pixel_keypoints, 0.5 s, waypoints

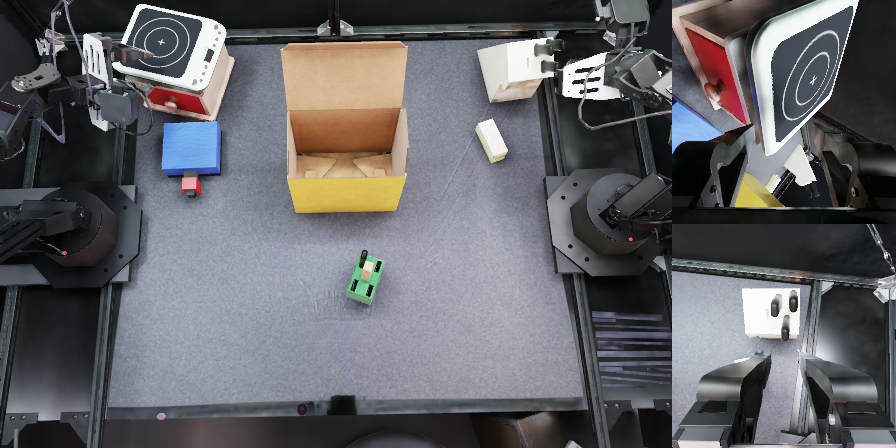R 388 -249 904, -14 -34 93, 98 -15 9, 23. L -327 -268 969, 61 -35 71, 16 -82 -54, 52. Camera 1010, -1 -29 -96

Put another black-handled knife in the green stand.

R756269555707271553734265551 L252290500314240498315304501
